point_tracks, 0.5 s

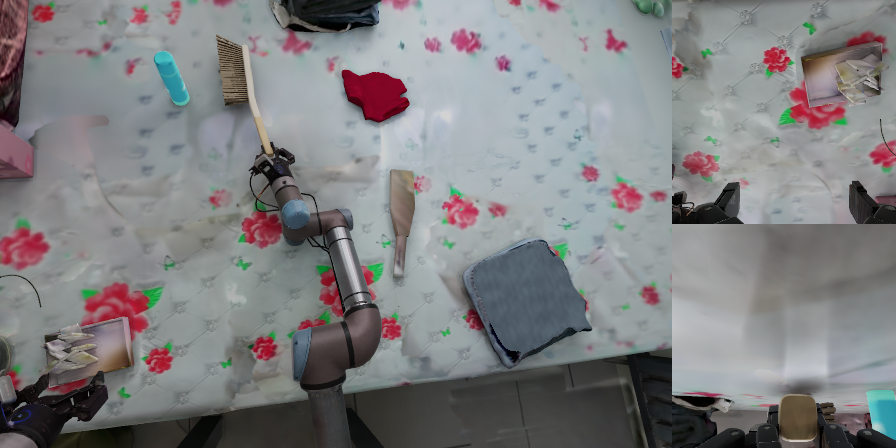R -224 -248 1253, -37 -75 55, -93 31 -21, 28. L -483 283 708, -14 -25 96, -99 0 -15, 88. Camera 1242, 14 -25 -96
0: (278.2, 173.0, 1.187)
1: (274.6, 146.1, 1.258)
2: (260.5, 150.0, 1.248)
10: (34.7, 425.5, 0.593)
11: (42.3, 378.5, 0.700)
12: (105.8, 375.3, 0.716)

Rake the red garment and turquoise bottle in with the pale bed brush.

0: (286.8, 165.2, 1.193)
1: (270.9, 148.4, 1.271)
2: (265.9, 151.5, 1.266)
